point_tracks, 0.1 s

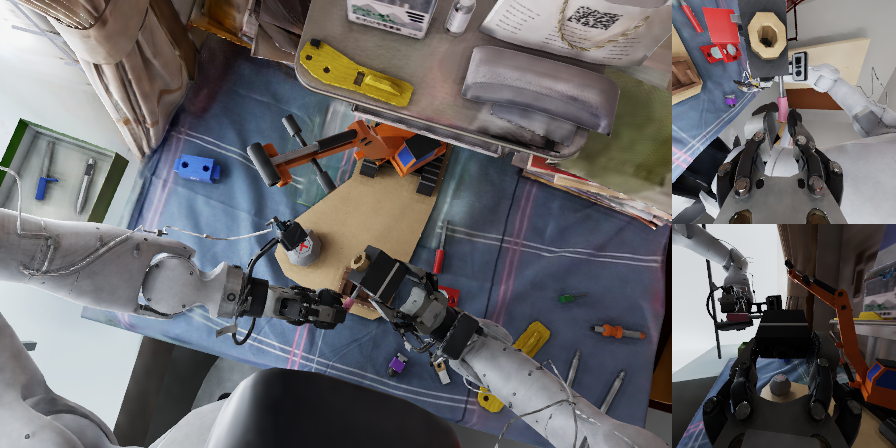R 81 90 974, -70 -54 -46, 55 -83 12, 68. L 2 133 931, 95 21 22, 22 5 -97, 11. Camera 1192, 0 -16 -99
0: (435.6, 317.6, 1.030)
1: (372.2, 305.0, 0.969)
2: (402.4, 258.3, 0.980)
10: (258.9, 298.4, 0.904)
11: (339.8, 315.0, 0.915)
12: (335.2, 311.0, 0.946)

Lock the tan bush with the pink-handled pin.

0: (435.4, 317.6, 1.028)
1: (379.3, 293.6, 0.970)
2: (395.5, 269.0, 0.976)
10: (260.8, 296.1, 0.901)
11: (341.5, 312.0, 0.916)
12: (337.3, 309.0, 0.942)
